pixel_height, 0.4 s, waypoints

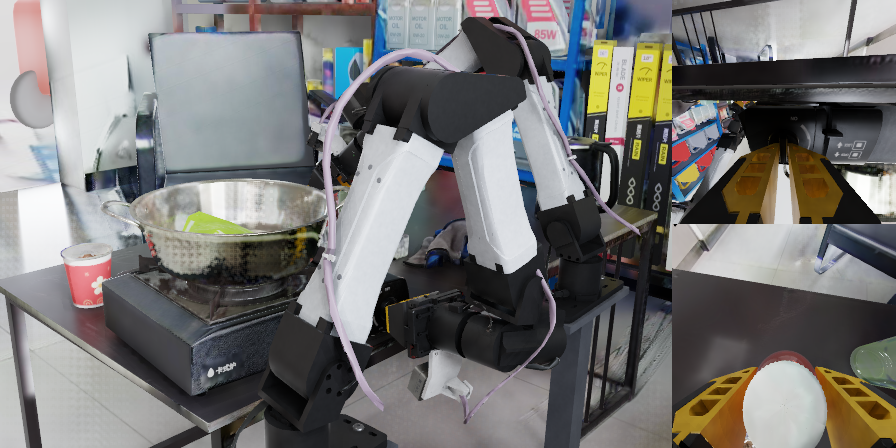R -24 352 1399, -60 71 36, 52 1 85, 56. L 82 390 893, -59 12 80, -80 0 -60, 7. Camera 436, 0 29 96, 100 0 0

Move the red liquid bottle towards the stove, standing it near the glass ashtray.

R324171125500500500459 L399312046536494453493
